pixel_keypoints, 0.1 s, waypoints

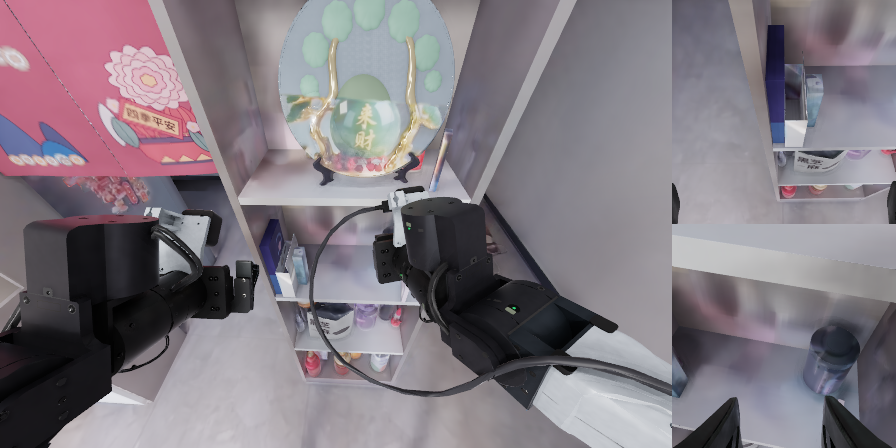R 100 25 421, -9 -28 95, 98 -17 5, 39. L -178 73 371, 6 -12 99, 100 2 -6, 97. Camera 630, -3 -74 -67

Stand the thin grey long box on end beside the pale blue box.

R606502412568459435601461412 L329621500426570500352567500
